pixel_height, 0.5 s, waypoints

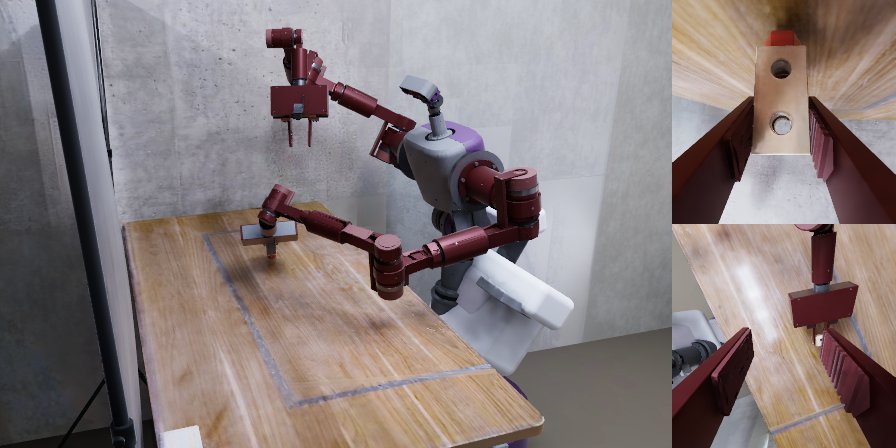R -102 418 1826, 1 95 -32, -100 4 9, 46. L -201 737 1862, -7 55 83, -99 6 -12, 29. Camera 804, 0 34 94, 100 0 0

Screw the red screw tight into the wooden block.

R300142386500500500499 L268239066498497507471
